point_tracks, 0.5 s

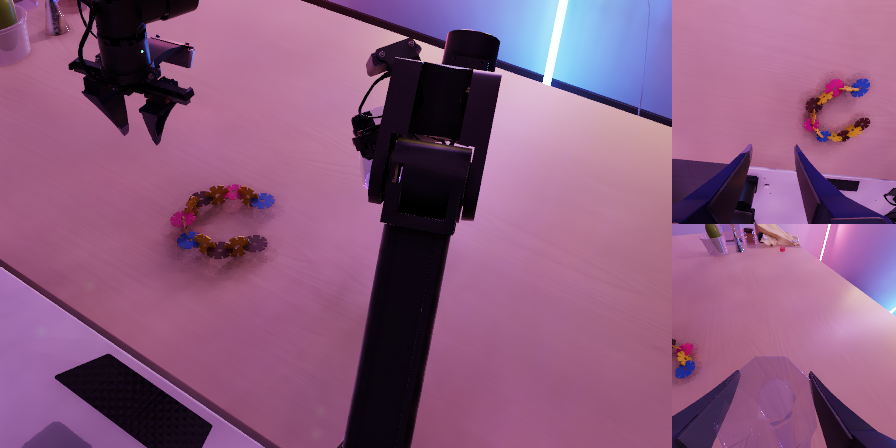R 62 -133 1084, -46 -5 89, 84 -35 42, 76. L -255 -118 1038, -1 76 65, 89 30 -34, 45. Camera 707, 0 -75 -66
0: (432.3, 120.3, 0.978)
1: (352.1, 136.3, 1.064)
2: (410.3, 115.3, 1.104)
10: (123.4, 48.8, 0.959)
11: (159.0, 139.3, 1.027)
12: (118.4, 126.0, 1.048)

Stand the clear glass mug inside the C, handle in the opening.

0: (433.7, 93.7, 0.951)
1: (364.4, 107.1, 1.046)
2: (398.9, 95.0, 1.069)
10: (82.0, 28.2, 0.983)
11: (118.8, 118.6, 1.049)
12: (79.8, 105.2, 1.072)
